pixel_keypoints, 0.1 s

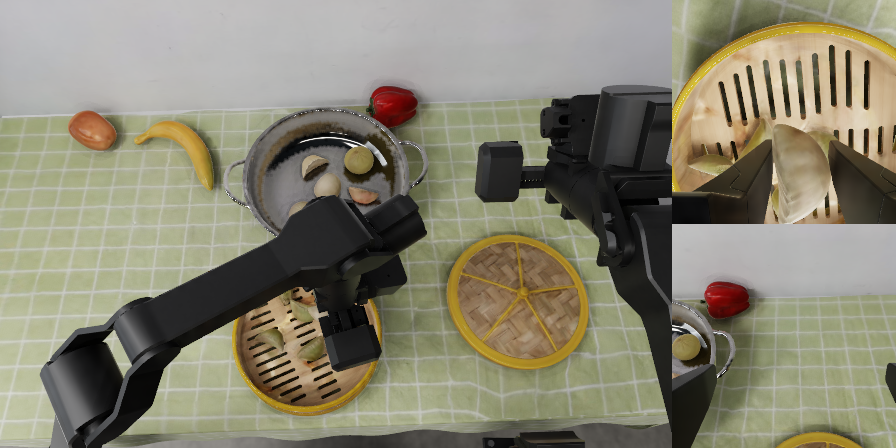R 245 -86 608, -1 -42 91, 100 -3 0, 86. L -1 115 703, 1 43 90, 28 87 -41, 27. Camera 806, -1 -42 -91

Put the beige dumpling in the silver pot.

R750446500660395500748391500 L499580491504644494495601491
